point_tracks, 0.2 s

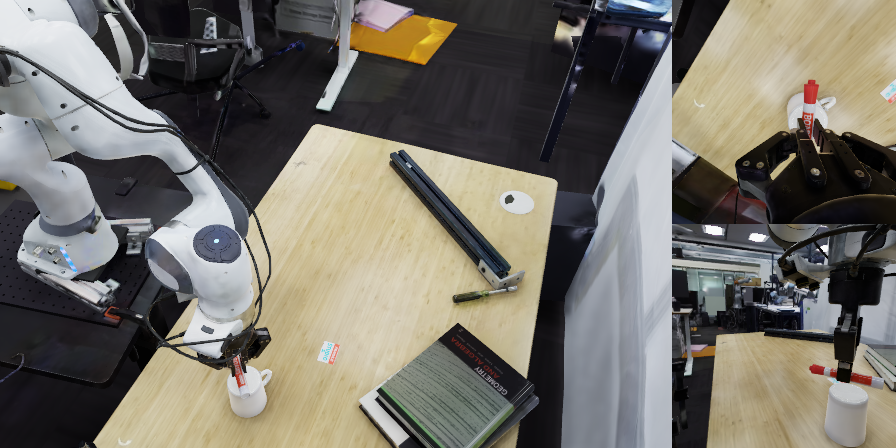R -184 269 1057, -3 70 71, 93 -23 27, 16. Camera 1061, 0 -70 -71
0: (231.5, 330.9, 0.971)
1: (228.3, 370.0, 1.052)
2: (247.1, 364.2, 1.062)

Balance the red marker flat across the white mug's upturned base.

0: (236.3, 341.1, 0.976)
1: (239.0, 378.0, 1.059)
2: (249.5, 374.4, 1.064)
